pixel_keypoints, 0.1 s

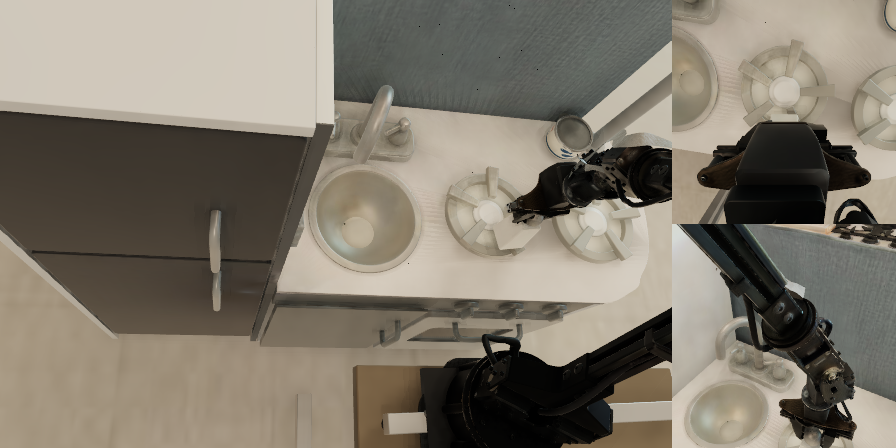R 249 -16 711, -24 22 94, 96 -8 26, 28. Camera 701, 19 -35 -92

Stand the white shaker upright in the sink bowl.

R719421491647468493674458493
